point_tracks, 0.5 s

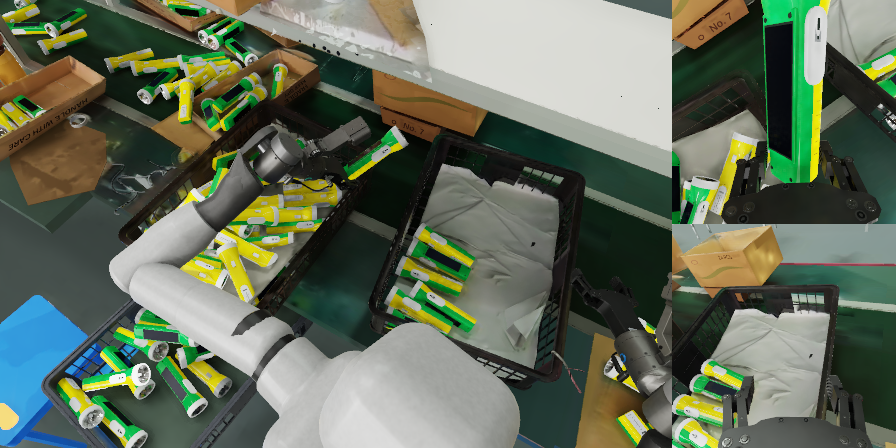R 487 103 804, 6 -59 80, 97 21 9, 70. L 31 -117 1002, 52 1 85, 47 83 -29, 48. Camera 1030, 1 -54 -84
0: (628.2, 329.9, 0.708)
1: (574.4, 274.3, 0.800)
2: (618.9, 283.7, 0.808)
10: (320.5, 167.6, 0.900)
11: (356.2, 185.4, 0.992)
12: (342.2, 162.1, 1.012)

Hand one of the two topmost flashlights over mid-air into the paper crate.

0: (587.8, 285.5, 0.736)
1: (537.2, 238.2, 0.826)
2: (575.7, 245.9, 0.841)
10: (367.4, 185.6, 0.891)
11: (409.8, 197.5, 0.958)
12: (400.1, 188.0, 0.981)
